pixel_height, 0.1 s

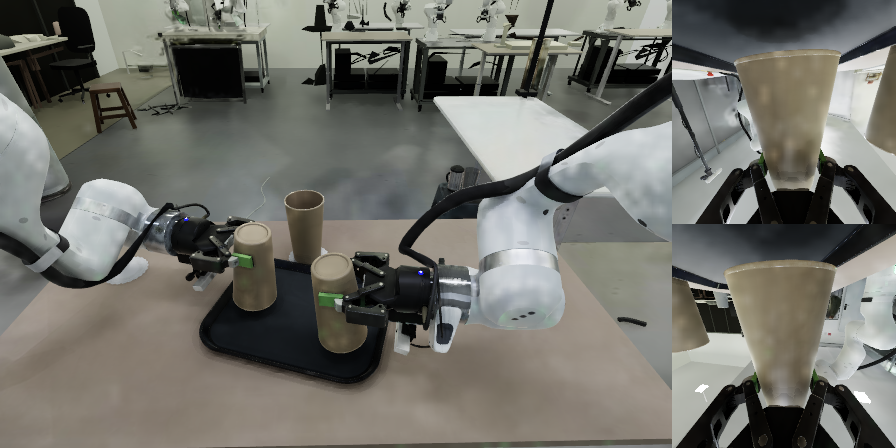R -17 413 447, -99 2 15, -15 3 -99, 72. L -141 420 542, 96 1 -28, 28 0 96, 72. Camera 577, 0 56 83, 100 0 0

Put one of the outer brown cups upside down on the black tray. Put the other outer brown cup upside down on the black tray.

R324290144498500501459 L261255142500501501459
